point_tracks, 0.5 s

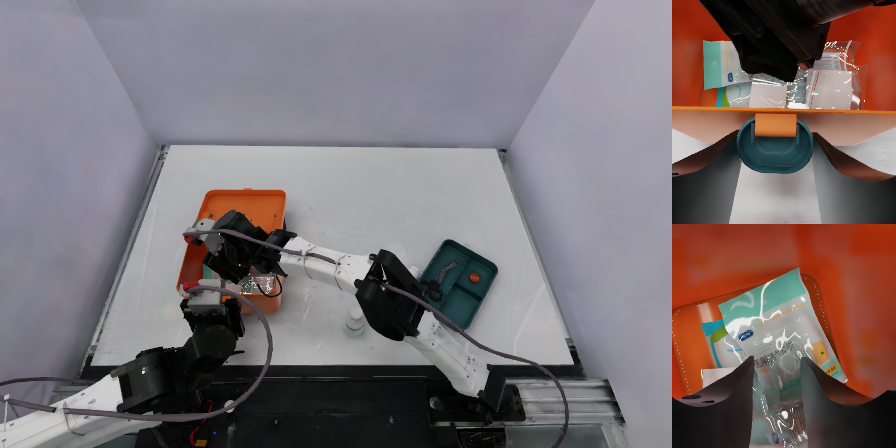R -273 109 863, -75 19 63, 26 -80 55, 30. L -240 176 760, -2 -60 80, 100 -2 1, 49. Camera 839, 2 -56 -83
0: (255.1, 262.2, 0.788)
1: (221.1, 277.0, 0.850)
2: (229.8, 259.6, 0.877)
10: (210.7, 354.7, 0.663)
11: (241.4, 304.8, 0.760)
12: (209.5, 305.5, 0.759)

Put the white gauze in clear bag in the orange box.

0: (254.5, 260.9, 0.779)
1: (219.6, 275.4, 0.840)
2: (228.5, 257.6, 0.867)
10: (209.8, 355.2, 0.664)
11: (230.5, 305.8, 0.761)
12: (218.8, 305.9, 0.760)
